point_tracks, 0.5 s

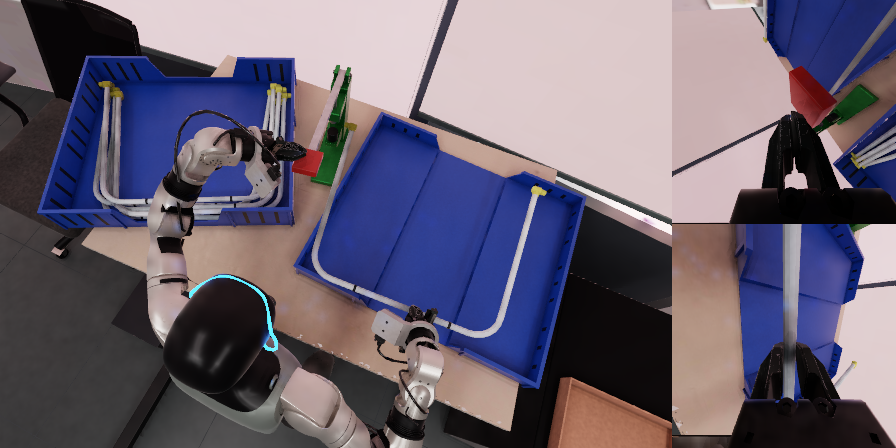R 165 189 817, 4 -32 95, 30 -90 -31, 13. L -68 -135 728, 83 -1 56, -53 32 79, 0. Camera 964, 4 -40 -92
0: (422.0, 345.9, 0.703)
1: (409.7, 317.6, 0.822)
2: (415.3, 305.1, 0.812)
10: (240.6, 147.0, 0.661)
11: (298.5, 156.1, 0.736)
12: (303.3, 151.3, 0.720)

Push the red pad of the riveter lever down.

0: (405.3, 341.5, 0.708)
1: (396.7, 311.7, 0.825)
2: (399.9, 304.1, 0.819)
10: (240.6, 146.8, 0.661)
11: (298.6, 156.0, 0.736)
12: (303.3, 151.2, 0.720)
